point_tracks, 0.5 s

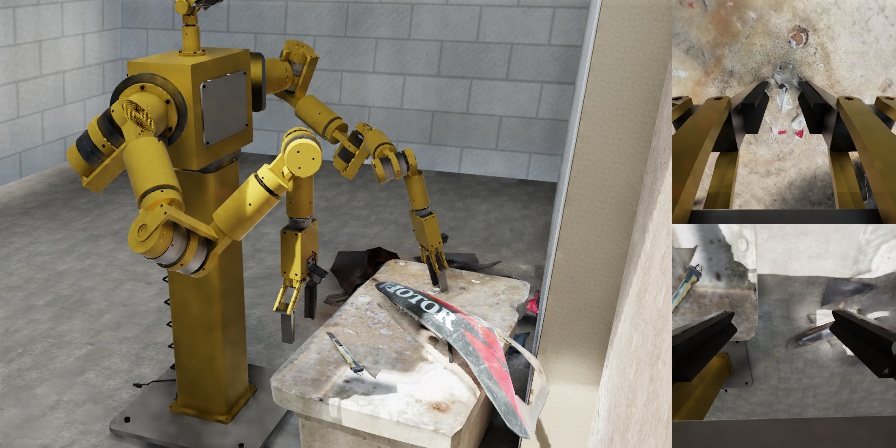R -71 210 1472, -2 94 35, -36 32 -87, 91. L 285 164 2084, 26 87 42, 35 32 -88, 32. Camera 886, 0 -94 -34
0: (299.6, 276.0, 1.429)
1: (310.8, 319.9, 1.520)
2: (287.6, 345.5, 1.423)
10: (430.5, 246.2, 2.034)
11: (444.0, 287.3, 2.061)
12: (435.3, 280.0, 2.107)

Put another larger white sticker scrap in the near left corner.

0: (299.6, 275.9, 1.429)
1: (310.8, 319.9, 1.520)
2: (287.6, 345.5, 1.423)
10: (430.2, 246.3, 2.033)
11: (443.0, 286.8, 2.065)
12: (435.8, 280.8, 2.102)
